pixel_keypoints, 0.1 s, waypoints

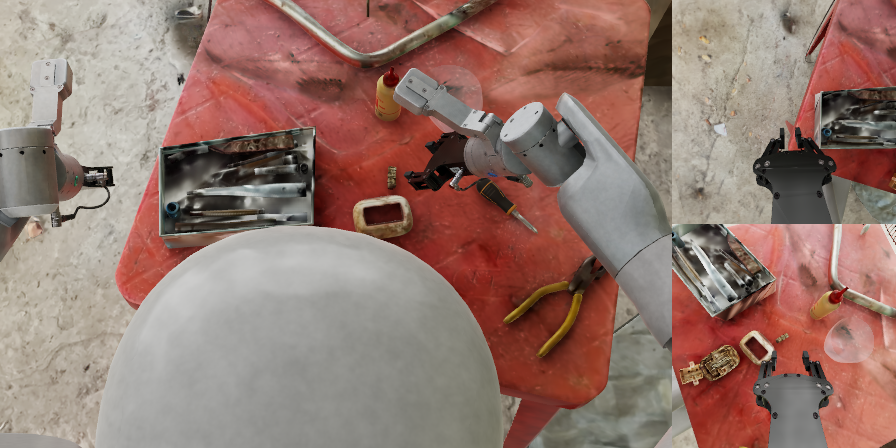R 124 -86 1161, -43 0 90, 57 -77 27, 47. L -327 -57 1106, -5 -1 100, 99 -10 4, 19. Camera 1108, 0 -41 -91

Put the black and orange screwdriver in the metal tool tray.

R680411503614447503643391505 L230430500268435500242438500
